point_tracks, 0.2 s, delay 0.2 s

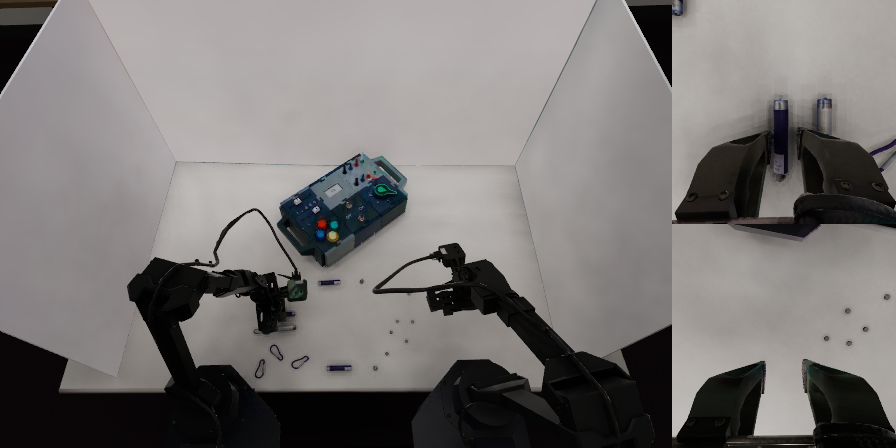R 275 196 957, 3 51 86, -98 17 -7, 29. L -143 242 1099, 28 52 81, 8 82 -56, 21. Camera 1078, -2 -51 -86
0: (467.0, 288.7, 0.854)
1: (464.6, 306.3, 0.959)
2: (444.1, 310.2, 0.955)
10: (263.4, 297.8, 1.002)
11: (282.4, 322.0, 1.087)
12: (282.3, 307.5, 1.110)

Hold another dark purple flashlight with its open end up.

0: (467.1, 288.8, 0.854)
1: (464.7, 306.4, 0.959)
2: (444.1, 310.3, 0.955)
10: (260.1, 295.0, 0.987)
11: (279.6, 320.0, 1.072)
12: (279.5, 304.8, 1.096)
